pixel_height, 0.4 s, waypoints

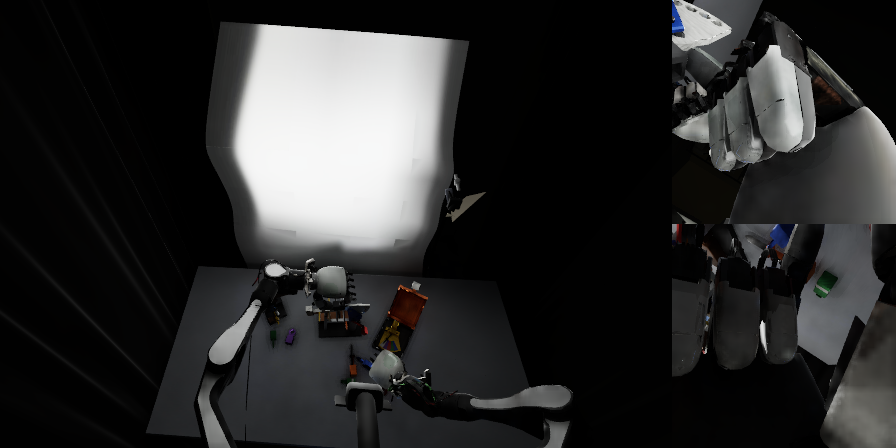R 206 1119 386, -2 100 -1, 66 0 -75, 32, tips 31 104 75, 33 46 80, 25 75 10, 40 75 -2, 55 74 -17. L 40 990 576, 30 83 -47, 95 -28 12, 36, tips 34 -104 70, 35 -42 73, 16 -73 11, 30 -72 -4, 44 -72 -18. Camera 1166, 2 73 68, 100 -3 0

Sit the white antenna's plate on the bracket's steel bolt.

R391380047500500500506t500498500i500500500 L338306164500500497482
